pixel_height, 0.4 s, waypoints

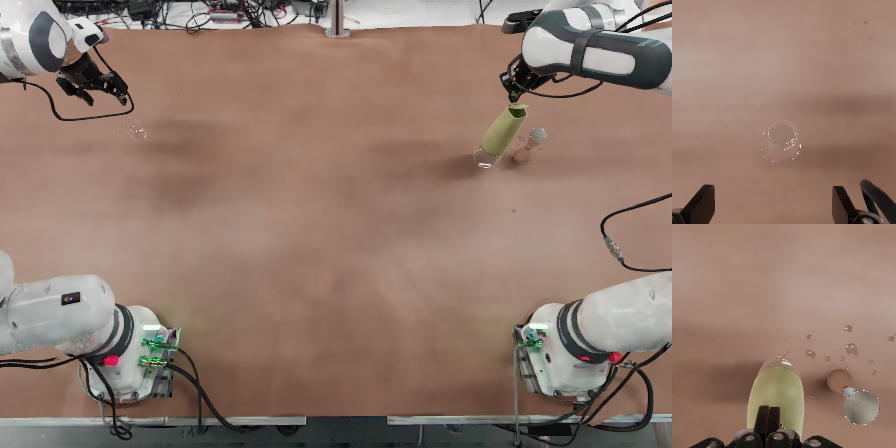R 428 797 618, 0 100 0, 98 0 20, 0. L -603 873 660, 0 100 0, 100 0 1, 81. Camera 1043, 0 94 34, 100 0 0

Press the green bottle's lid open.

R531099295500500500499 L109103170500500500499
